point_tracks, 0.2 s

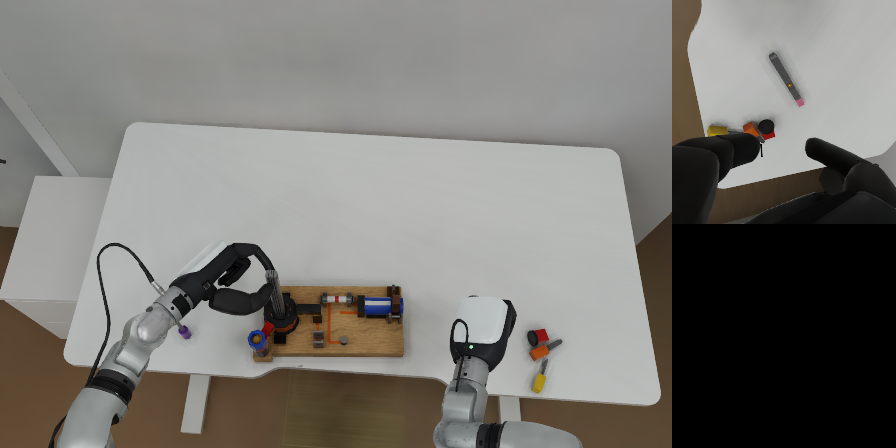R 262 184 1053, 40 12 91, -9 -98 17, 34, tips -11 86 193, -12 138 196, -17 98 120, -37 101 116, -58 103 121. L -112 95 1023, 88 16 44, 3 -95 30, 15, tips -6 88 195, -5 119 199, 5 92 124, 26 97 121, 46 101 126. Camera 1193, 0 -45 -89
0: (470.0, 330.1, 0.944)
1: (484.8, 342.7, 1.048)
2: (480.9, 311.8, 1.057)
3: (-0.011, 0.086, 0.193)
4: (-0.012, 0.138, 0.196)
5: (-0.017, 0.098, 0.120)
6: (-0.037, 0.101, 0.116)
7: (-0.058, 0.103, 0.121)
10: (203.2, 270.3, 0.970)
11: (271.9, 269.0, 1.028)
12: (270.7, 289.1, 1.017)
13: (-0.006, 0.088, 0.195)
14: (-0.005, 0.119, 0.199)
15: (0.005, 0.092, 0.124)
16: (0.026, 0.097, 0.121)
17: (0.046, 0.101, 0.126)

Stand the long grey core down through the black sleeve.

0: (470.1, 330.0, 0.944)
1: (485.1, 344.3, 1.048)
2: (480.8, 310.1, 1.058)
3: (-0.011, 0.087, 0.192)
4: (-0.012, 0.137, 0.196)
10: (199.0, 275.3, 0.969)
11: (268.2, 273.9, 1.024)
12: (268.2, 285.3, 1.018)
14: (-0.005, 0.119, 0.198)
